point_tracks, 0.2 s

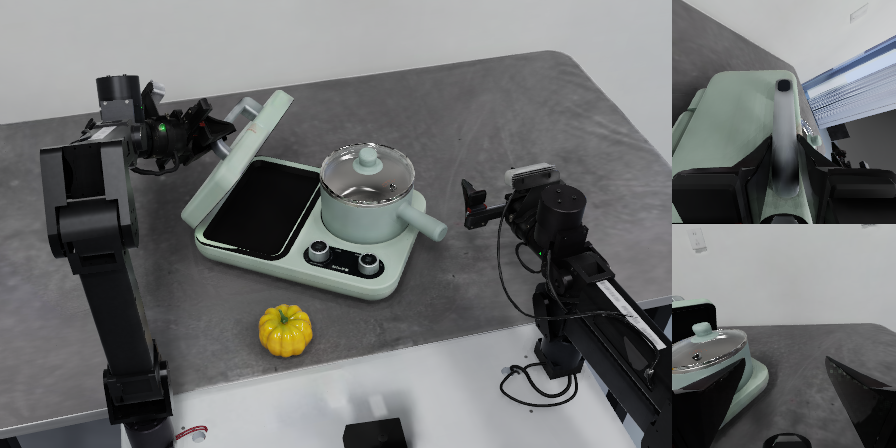R 247 -70 1244, -38 -57 72, 92 -21 33, 88. L -179 -144 1244, 72 -15 68, 56 -45 -70, 23. Camera 963, 0 -73 -68
0: (532.8, 223.3, 1.157)
1: (460.9, 186.7, 1.226)
2: (518.9, 174.1, 1.261)
10: (158.7, 139.8, 1.163)
11: (230.6, 126.5, 1.229)
12: (218.2, 140.9, 1.259)

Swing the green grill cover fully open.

0: (532.9, 223.3, 1.157)
1: (460.9, 186.7, 1.226)
2: (519.0, 174.1, 1.261)
10: (128.0, 135.0, 1.179)
11: (196.7, 119.7, 1.250)
12: (192.6, 127.5, 1.264)
